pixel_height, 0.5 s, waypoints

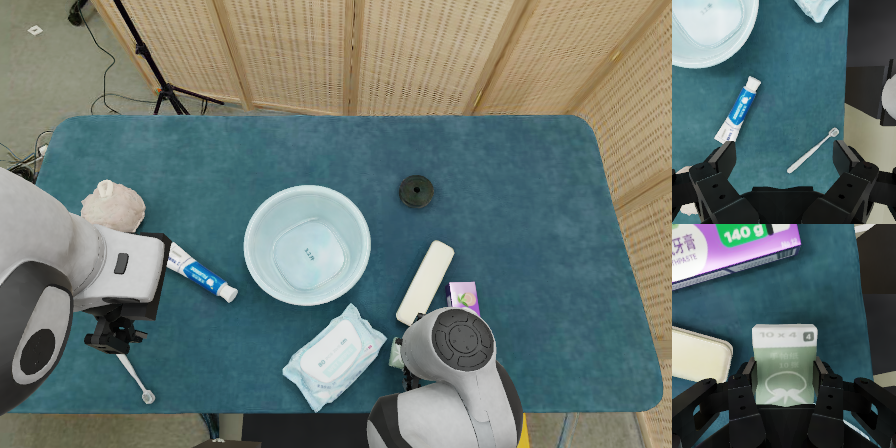R 142 792 42, 0 100 0, -23 0 -97, 45. L -268 559 102, 0 100 -3, -3 -3 -100, 85. Camera 856, 0 93 36, 100 0 0

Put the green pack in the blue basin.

R382315133500503500460
